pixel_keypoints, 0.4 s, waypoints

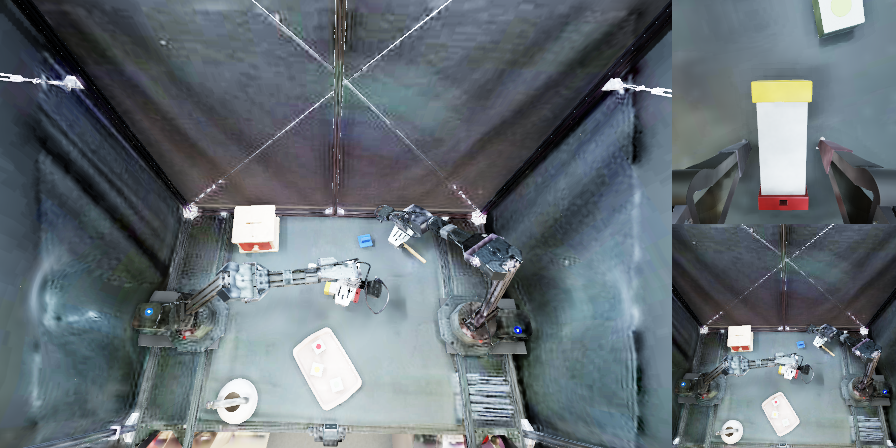R 256 67 1210, 3 48 87, -67 66 -34, 53. L 22 228 1109, -9 42 90, 27 -86 43, 61. Camera 1144, 2 -44 -90

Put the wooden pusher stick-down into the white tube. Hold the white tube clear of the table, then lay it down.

R571506504572516505559538502 L510585516508582514502613514
